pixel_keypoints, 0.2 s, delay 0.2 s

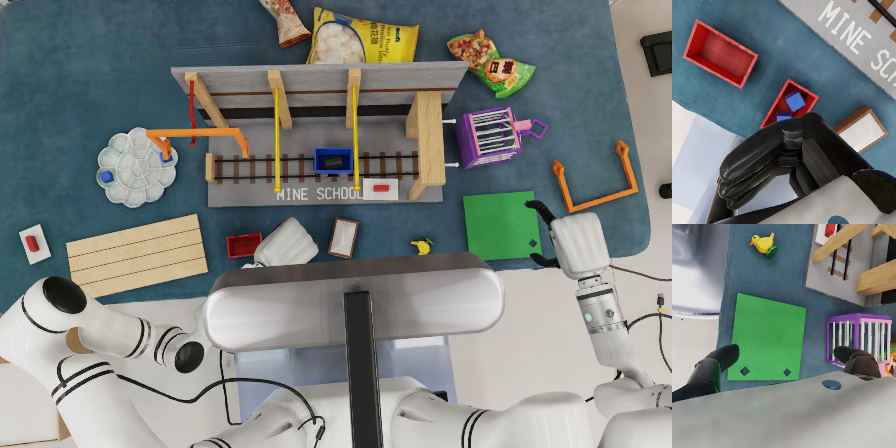R 365 15 988, -41 -16 89, -18 -95 -26, 90, tips -2 79 137, -11 158 146, -18 70 92, -34 75 80, -51 77 69. L -83 58 1044, 2 15 99, 79 -60 8, 26, tips -2 98 118, 17 123 146, 20 69 88, 37 74 78, 53 78 69. Camera 1127, 0 -15 -99

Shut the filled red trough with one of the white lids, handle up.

R702523529661551523651475534t500501499i500498501 L402545486431533485413565489t500500500i500499500
